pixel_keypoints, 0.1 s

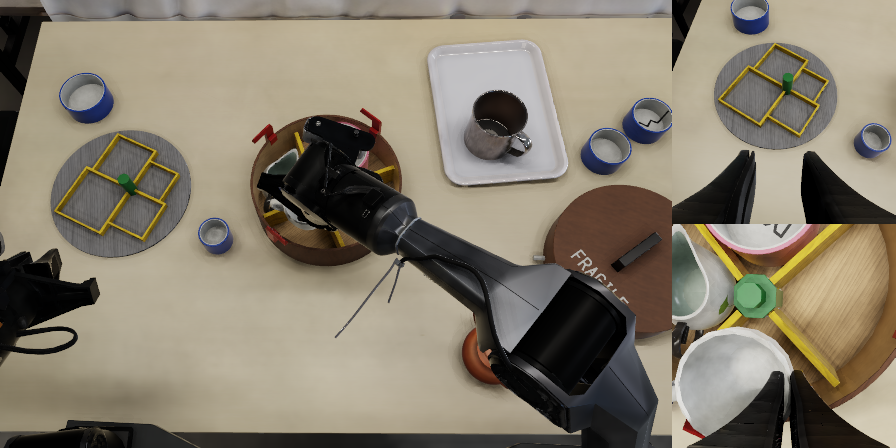R -13 -19 787, 1 11 99, 94 33 -5, 5. L -322 42 640, -7 -43 90, 100 -9 3, 27. Camera 849, -1 -37 -93

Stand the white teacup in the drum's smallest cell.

R480457495478472496492480496 L154654501228554500181560500
